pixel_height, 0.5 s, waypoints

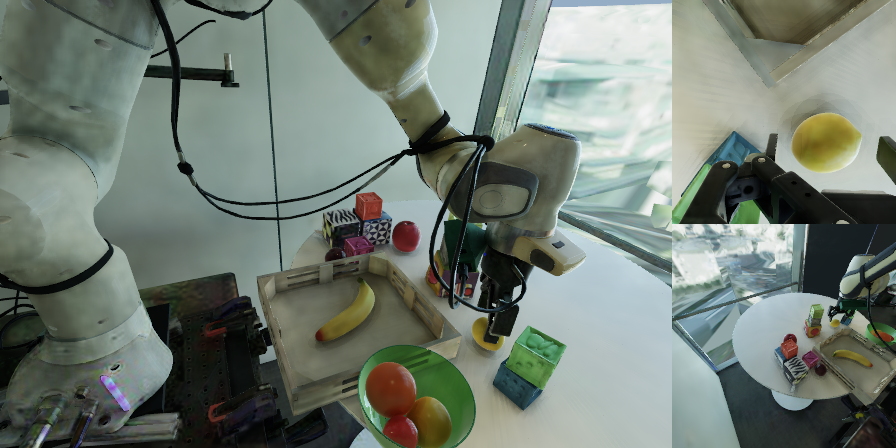R 285 435 435, 0 100 0, 24 0 97, 80. Camera 488, 1 48 88, 100 -3 0

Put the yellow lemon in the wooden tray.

R488333026500500500501
